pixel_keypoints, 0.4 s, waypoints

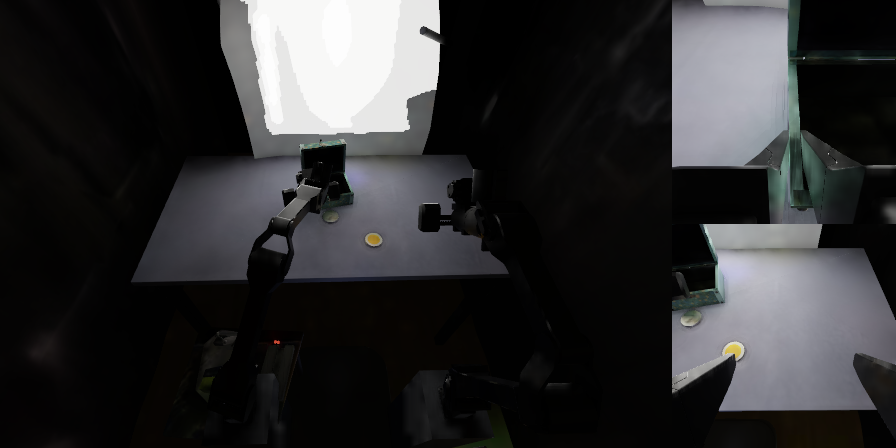R 273 -25 735, -5 -15 99, 100 -1 5, 86. L -96 -106 1065, -21 -16 96, 97 -18 19, 7. Camera 804, 2 -64 -76

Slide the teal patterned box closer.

L456462479452463480447466480
